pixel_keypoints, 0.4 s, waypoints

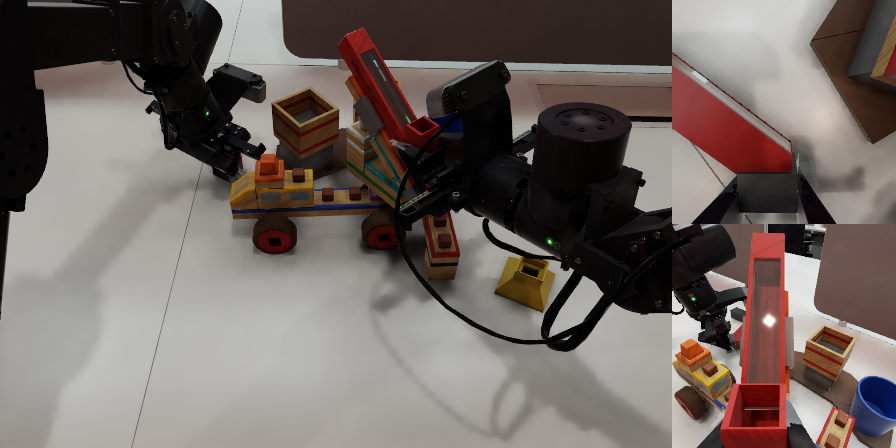R 80 -77 571, -58 -43 69, 80 -46 39, 24. L -152 -78 761, 15 46 87, 84 41 -36, 31. Camera 533, 2 -68 -74

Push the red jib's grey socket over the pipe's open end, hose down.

R674457500572391508587379492 L347295463390392475378383461
